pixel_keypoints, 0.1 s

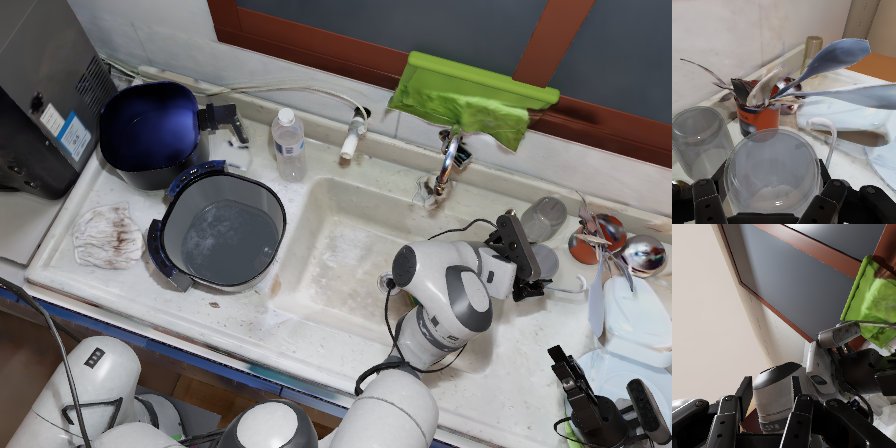R 360 222 913, -57 -79 -23, 18 -40 90, 40. L 400 79 1109, 83 3 55, 23 88 -41, 74. Camera 1193, 0 -37 -93

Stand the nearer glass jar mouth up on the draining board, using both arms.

R754785496720725499715692494 L633560468684583472673546462
